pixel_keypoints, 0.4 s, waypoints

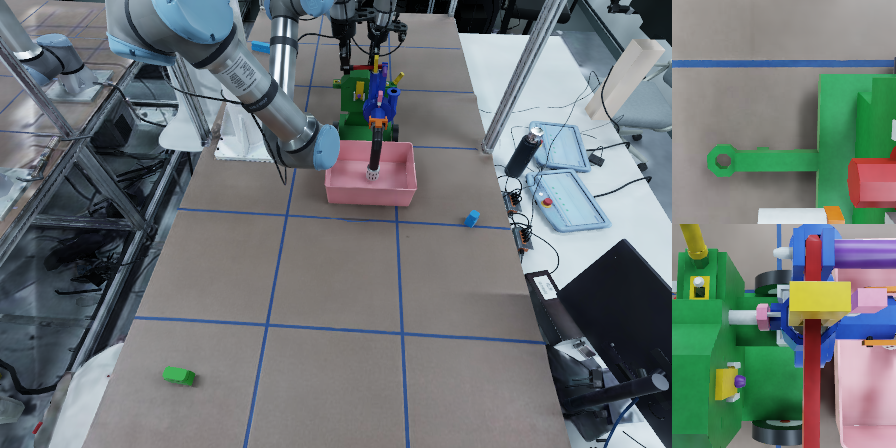R 37 -520 1160, 10 56 82, -8 83 -56, 17. L 136 -616 1364, -13 58 80, -7 81 -59, 64. Camera 1012, 0 -57 -82

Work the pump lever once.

R508215500511261507511278494 L541221500534277497534258502
